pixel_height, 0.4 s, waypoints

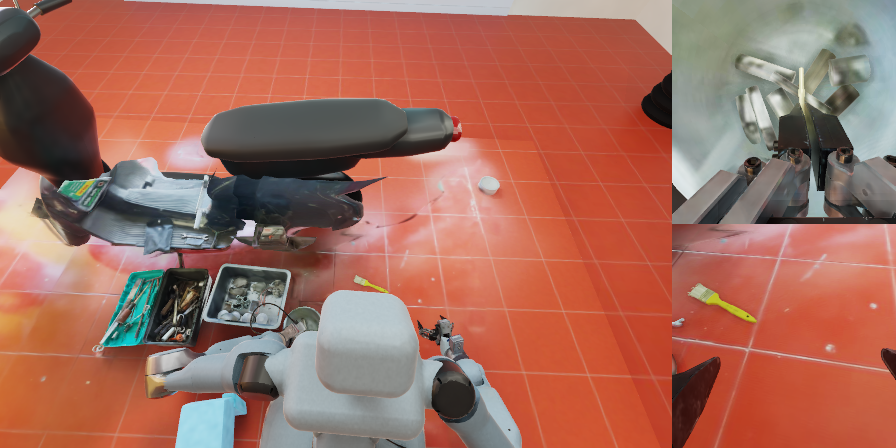R 402 1279 355, -16 58 80, 98 0 19, 101. L -158 1431 328, 26 89 37, 63 13 -76, 3. Camera 1512, 0 84 54, 100 -1 0

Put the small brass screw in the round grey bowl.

L302331058500499500497
